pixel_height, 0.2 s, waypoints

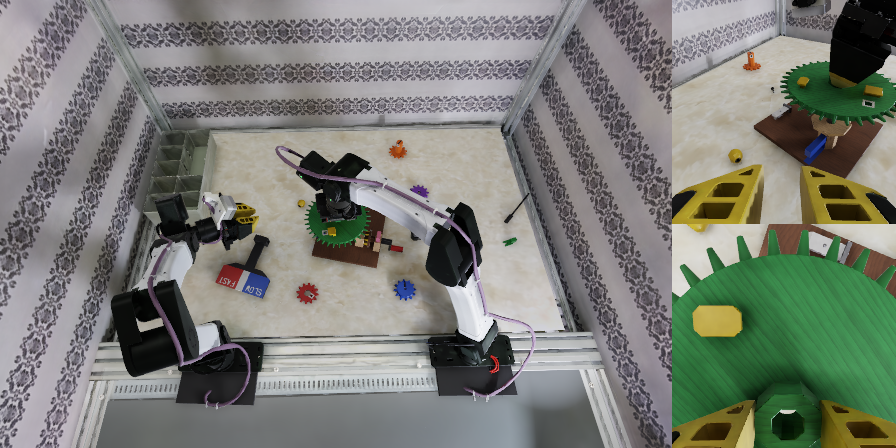R -3 807 493, -4 96 27, 99 0 14, 30. L -209 772 469, 86 20 48, 49 -1 -87, 17. Camera 957, -1 87 50, 100 1 0

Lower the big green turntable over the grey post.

R337218136500501500488 L253216185500500501499
